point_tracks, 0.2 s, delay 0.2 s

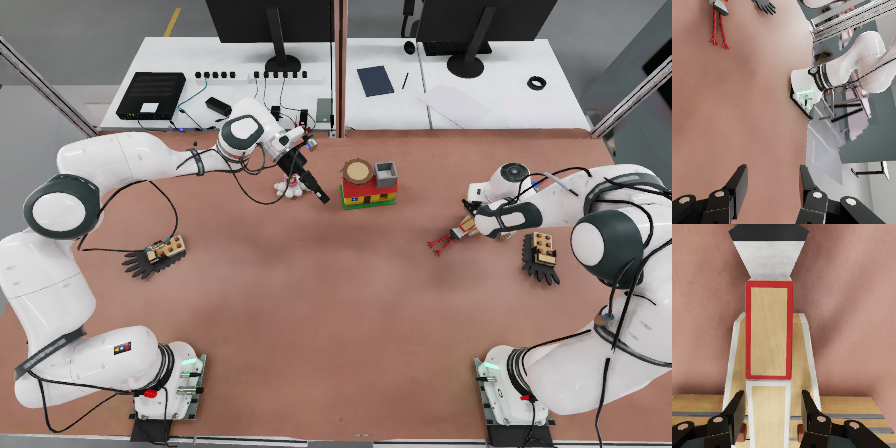R 565 -29 1121, 21 33 92, -51 -76 39, 51. L -34 -75 868, 66 74 14, 10 9 -99, 46. Camera 1046, -1 -44 -90
0: (491.1, 204.1, 1.010)
1: (489.0, 223.4, 1.107)
2: (476.0, 209.5, 1.135)
10: (297.5, 168.2, 0.852)
11: (325.3, 199.1, 0.835)
12: (324.0, 198.9, 0.901)

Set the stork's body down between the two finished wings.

0: (507.4, 191.2, 0.963)
1: (499.9, 215.1, 1.058)
2: (486.0, 200.5, 1.086)
